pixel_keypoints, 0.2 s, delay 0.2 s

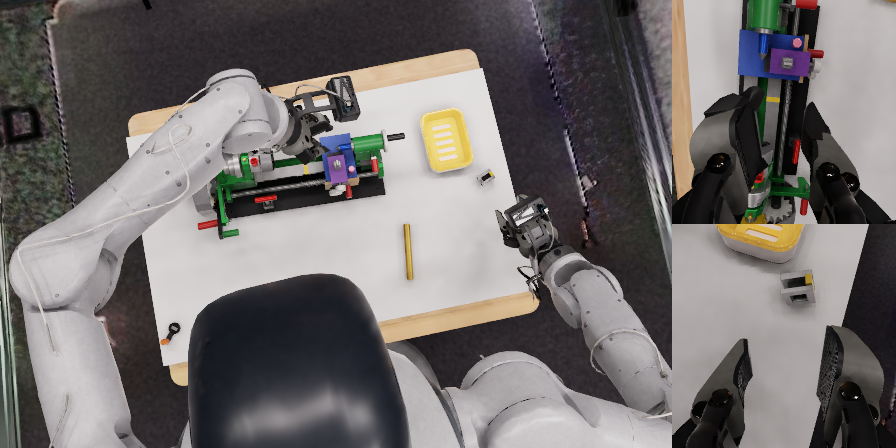R 346 -32 1291, -40 -66 64, 87 -50 3, 45. L -27 -142 1117, 45 5 89, 28 94 -19, 22. Camera 1361, 0 -15 -99

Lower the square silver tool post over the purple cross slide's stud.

R697525500655484517685455506 L442353475486387475479358475
